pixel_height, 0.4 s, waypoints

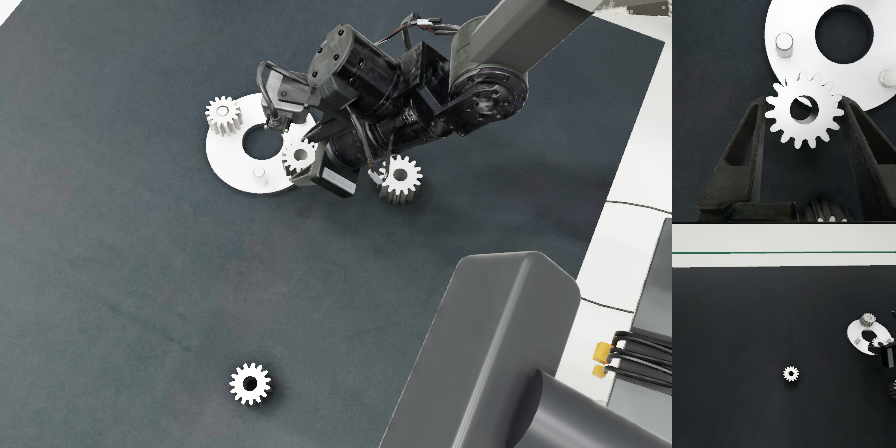R -35 589 302, -60 79 15, 24 0 97, 41. Camera 659, 0 93 36, 100 0 0

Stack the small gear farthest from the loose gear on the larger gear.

R368158073500499500459
